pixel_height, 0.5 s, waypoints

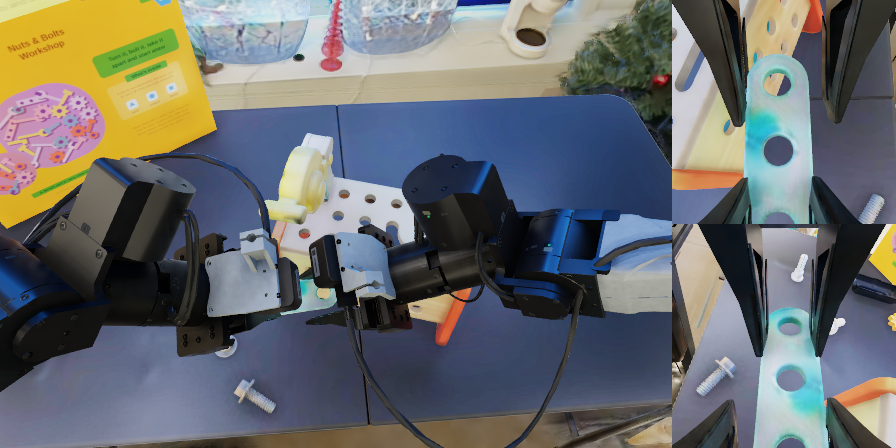R -17 450 206, -87 49 -3, -18 -25 95, 46. L -70 447 203, 61 74 28, 15 24 -96, 30. Camera 631, 1 83 56, 100 -1 0

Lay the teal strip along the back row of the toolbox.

R317296181500501500474 L266300184500500500489
